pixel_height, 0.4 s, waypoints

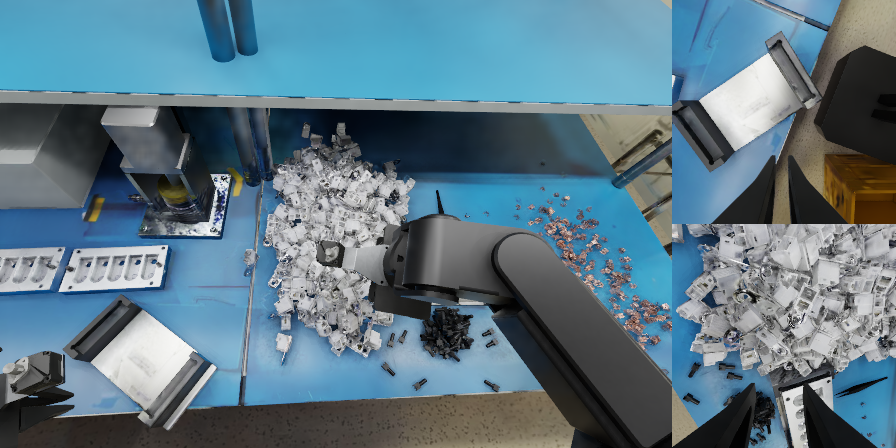R 105 415 158, -5 97 25, 16 -24 96, 35. L -273 420 1, 31 94 14, 41 0 -91, 9. Camera 553, 7 86 51, 100 -8 0

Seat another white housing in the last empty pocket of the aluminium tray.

R362282143483460493501 L059405133500500500501
